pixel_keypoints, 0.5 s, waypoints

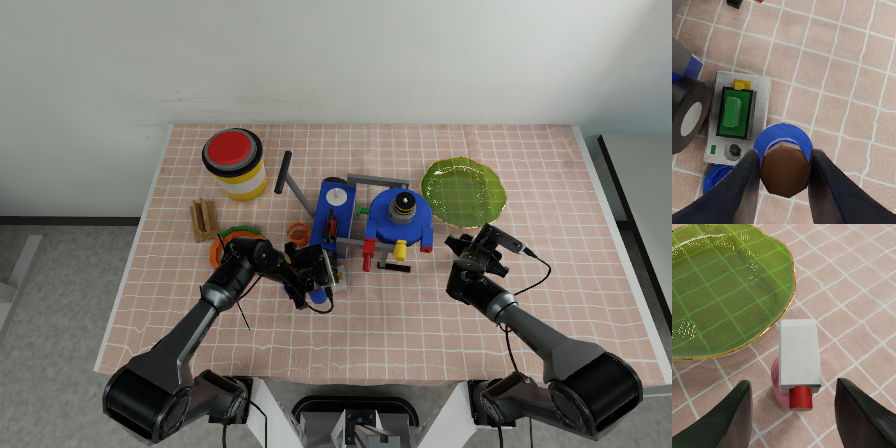R 345 52 875, 46 -24 86, 81 51 -29, 44. L -52 130 815, 43 36 83, 23 84 -48, 26. Camera 947, -2 -47 -88

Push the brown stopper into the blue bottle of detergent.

R638556492630519493658542491 L420564499454582513451570496
